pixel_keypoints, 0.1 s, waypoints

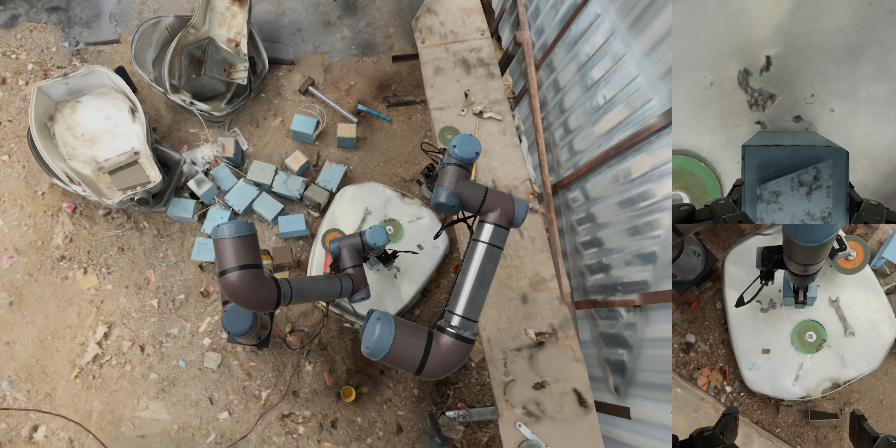R 314 -90 1277, 0 31 95, -61 -75 24, 88. L 141 117 1583, 3 25 97, -79 60 -13, 75. Camera 1615, 0 -30 -95

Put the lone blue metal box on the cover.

R609434499610474500589441499 L538536500525557499547532500
